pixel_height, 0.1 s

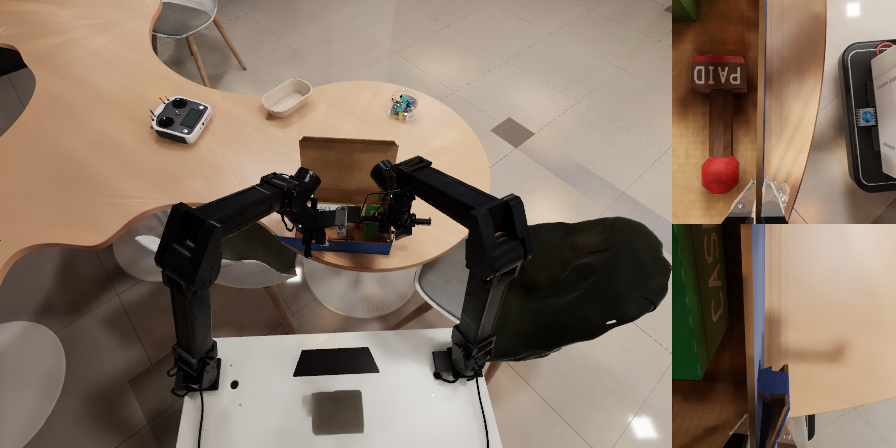R 154 809 460, 1 100 -8, 100 -2 -8, 12. L -26 819 453, 43 90 -5, -8 -2 -100, 3. Camera 875, 0 85 53, 100 -1 0

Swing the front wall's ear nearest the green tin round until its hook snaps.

R391236065502500501489 L324242057500500500497
